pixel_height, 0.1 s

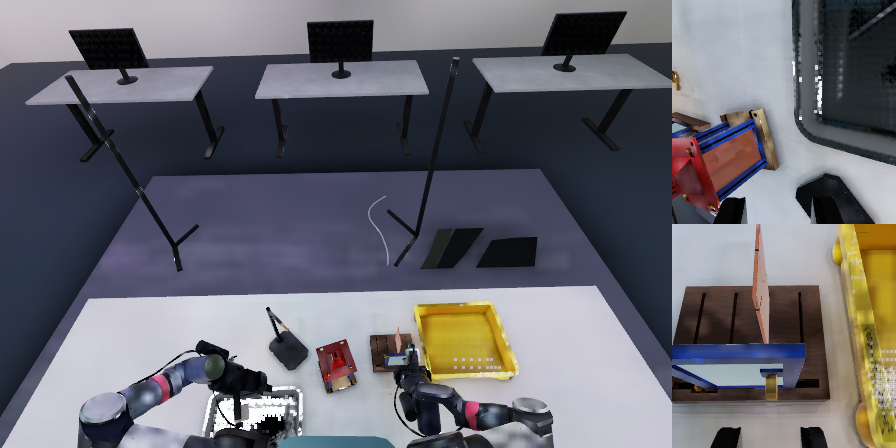R 221 1210 418, -1 73 68, 100 -1 3, 26. L -267 1127 327, 57 82 0, -82 57 1, 29. Camera 1337, -2 73 69, 100 3 0

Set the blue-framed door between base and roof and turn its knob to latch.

R408367116499499500499 L265390210500500500501
